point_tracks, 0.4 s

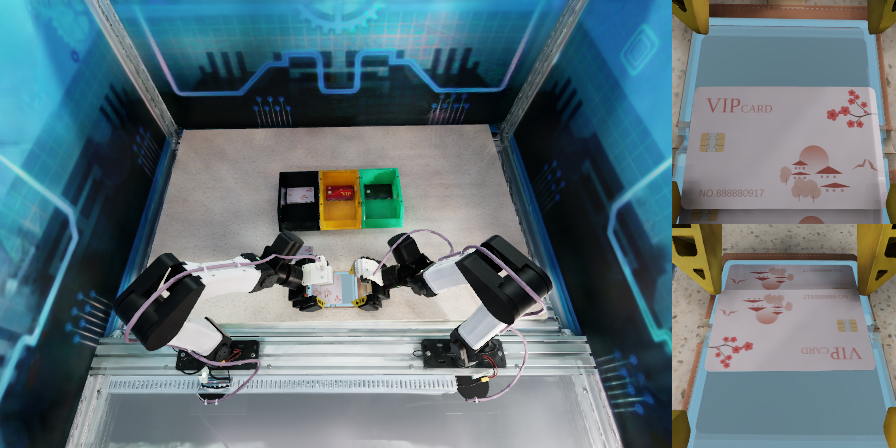R 50 170 964, -85 30 43, -5 -86 51, 80. L -39 171 964, 68 36 64, 3 86 -51, 84. Camera 942, -1 -50 -86
0: (395.6, 276.5, 0.912)
1: (355.8, 305.0, 0.938)
2: (353.1, 269.9, 0.989)
10: (287.4, 275.6, 0.886)
11: (321.5, 306.3, 0.937)
12: (321.2, 269.6, 0.990)

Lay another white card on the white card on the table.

0: (398.6, 281.9, 0.921)
1: (360.4, 310.9, 0.951)
2: (358.8, 276.8, 1.008)
10: (279.9, 275.3, 0.885)
11: (314.4, 305.6, 0.936)
12: (314.5, 270.1, 0.988)
